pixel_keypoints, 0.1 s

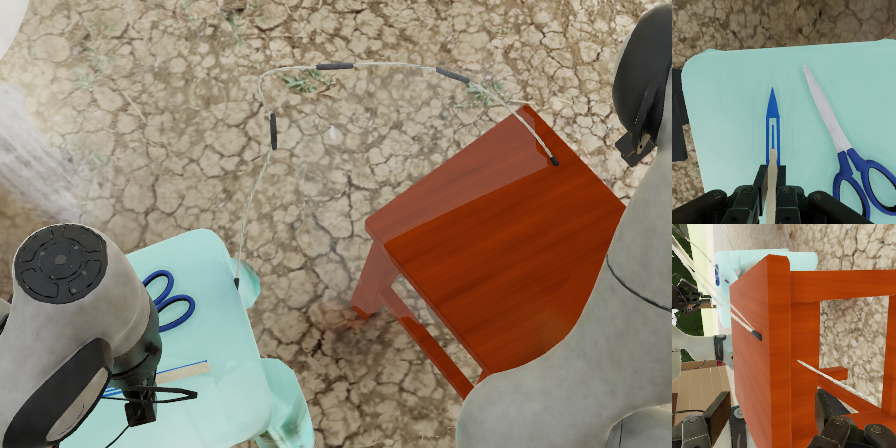R 345 -83 1208, -71 67 20, 35 10 93, 72. L -205 166 1085, 0 38 93, -25 -90 37, 11. Camera 1432, 0 -38 -93

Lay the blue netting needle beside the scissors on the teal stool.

R861291500784386502791405498 L288687501308717499312744503
